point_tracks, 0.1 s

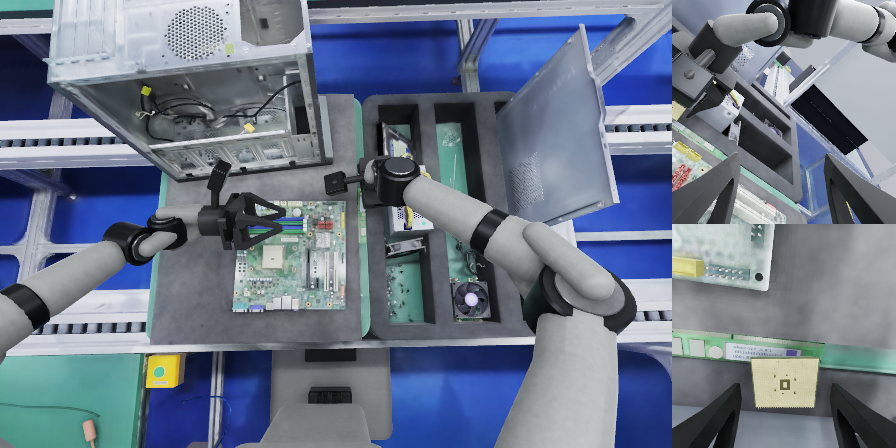R 83 -71 796, -3 23 97, -13 -97 23, 56. L -106 -7 628, 100 -1 0, 1 53 -85, 53. Base. Camera 770, -1 -23 -97
0: (380.2, 173.7, 0.679)
1: (374.5, 209.0, 0.787)
2: (369.5, 178.0, 0.805)
10: (211.8, 220.7, 0.628)
11: (275.0, 230.9, 0.597)
12: (280.4, 210.1, 0.659)
base: (0.000, 0.000, 0.000)

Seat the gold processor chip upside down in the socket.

0: (379.9, 174.8, 0.685)
1: (374.2, 209.8, 0.792)
2: (369.3, 178.8, 0.810)
10: (211.7, 220.6, 0.628)
11: (274.8, 231.0, 0.597)
12: (280.4, 209.9, 0.660)
base: (0.000, 0.000, -0.001)
